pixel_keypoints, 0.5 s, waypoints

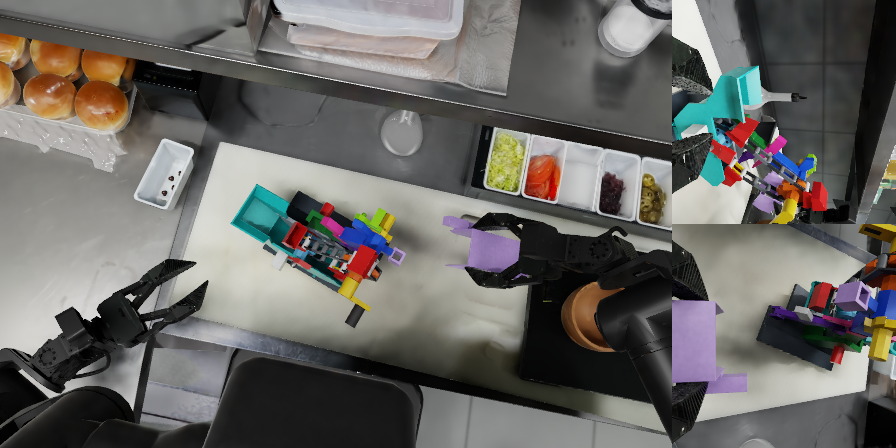R 238 45 981, -65 -1 76, 18 -97 14, 67. L -235 87 937, 81 -52 27, 58 78 -23, 37. Camera 1110, 0 -24 -97

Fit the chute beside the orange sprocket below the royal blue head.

R690636463609627411624565408 L301634500374597499354553501
